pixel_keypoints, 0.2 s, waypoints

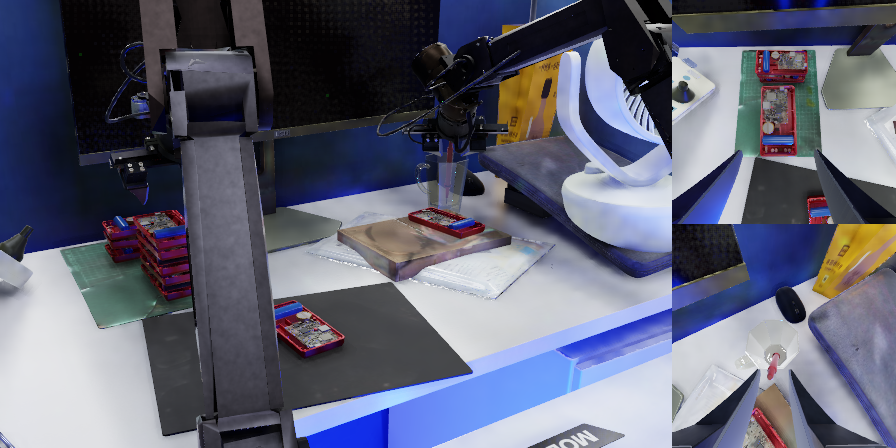R 200 -125 1194, 9 37 93, 99 1 -10, 33. L -212 -41 906, -28 60 74, 87 -17 47, 80. Camera 427, -1 -94 -35

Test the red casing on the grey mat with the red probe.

R618343509598394509628395509 L351357500374446499304462501
